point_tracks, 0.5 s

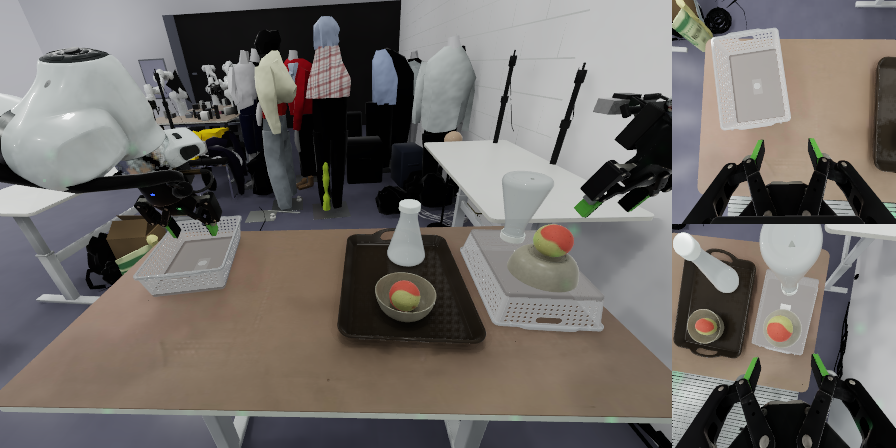R 460 -26 500, -3 62 78, 99 -11 13, 82. L -296 17 612, 4 64 76, 100 -5 -2, 75. Camera 496, -5 -88 -48
0: (668.1, 152.2, 0.406)
1: (577.4, 212.1, 0.493)
2: (628.7, 206.2, 0.506)
10: (168.1, 190.3, 0.521)
11: (217.9, 231.0, 0.612)
12: (173.5, 233.0, 0.613)

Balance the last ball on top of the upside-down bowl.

done
